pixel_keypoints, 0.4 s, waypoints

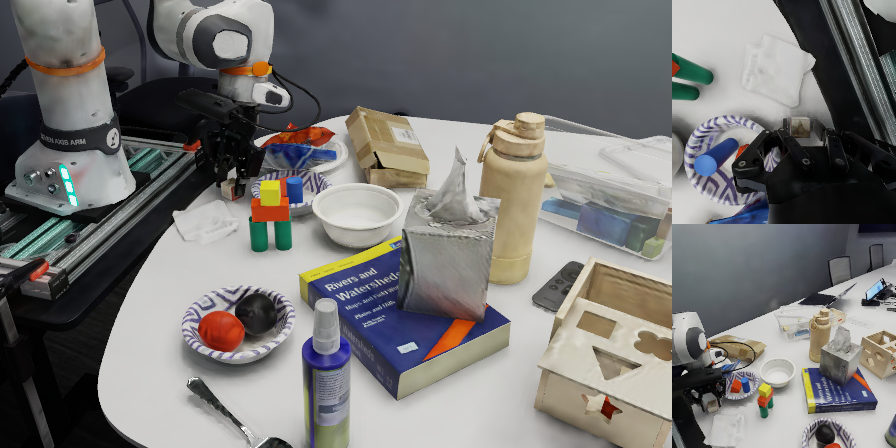R -203 -72 1188, -17 93 33, -75 -34 57, 51. Camera 577, 0 -86 -52

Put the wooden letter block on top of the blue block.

R402352499400448508390440489
